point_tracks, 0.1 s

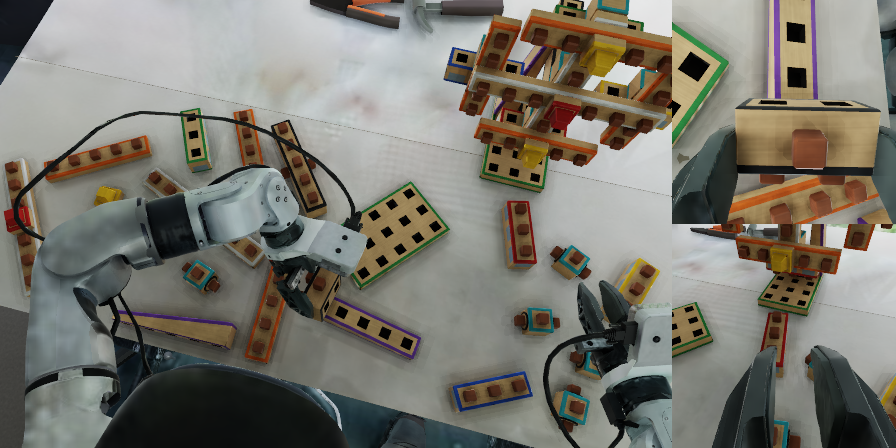R 292 76 556, -6 -76 65, 100 -5 2, 21. L -22 87 643, 35 70 62, -39 71 -58, 63. Camera 687, 0 -38 -92
0: (644.6, 396.2, 0.478)
1: (577.2, 292.3, 0.556)
2: (613.2, 290.2, 0.557)
10: (280.5, 226.8, 0.569)
11: (305.3, 317.4, 0.619)
12: (331.7, 266.7, 0.668)

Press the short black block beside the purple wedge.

0: (644.4, 396.4, 0.478)
1: (577.3, 292.4, 0.556)
2: (612.9, 290.3, 0.557)
10: (280.3, 226.0, 0.571)
11: (311.0, 303.6, 0.633)
12: (324.4, 278.1, 0.658)
